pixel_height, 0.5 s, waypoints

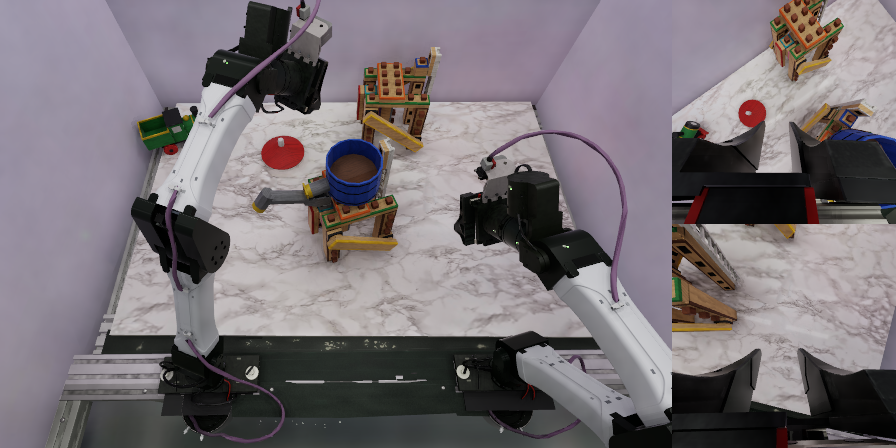R 280 672 375, -19 65 73, 96 -1 26, 58. L -52 550 595, 44 61 66, 82 3 -58, 37. Camera 848, 0 88 48, 100 0 0

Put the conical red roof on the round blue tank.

R472222175500500500501 L286115186510475493501
